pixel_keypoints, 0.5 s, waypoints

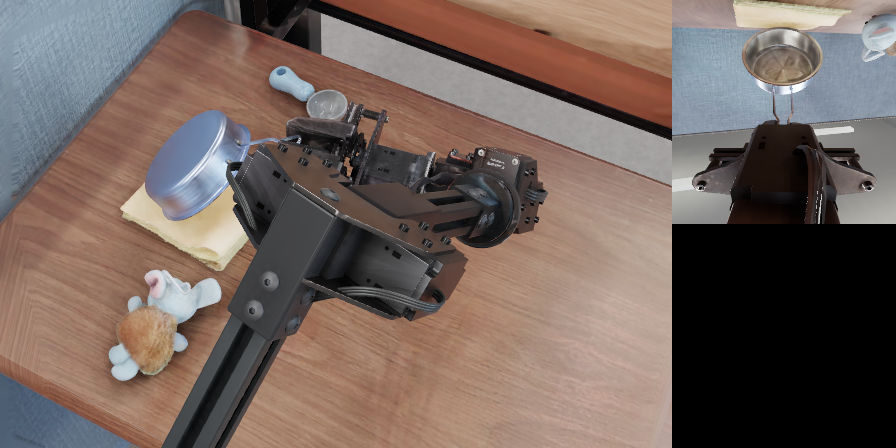R -27 -57 664, -96 -26 15, -30 81 -51, 14. Camera 633, 0 -54 -84

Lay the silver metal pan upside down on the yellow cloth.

R644487520500436556488479562
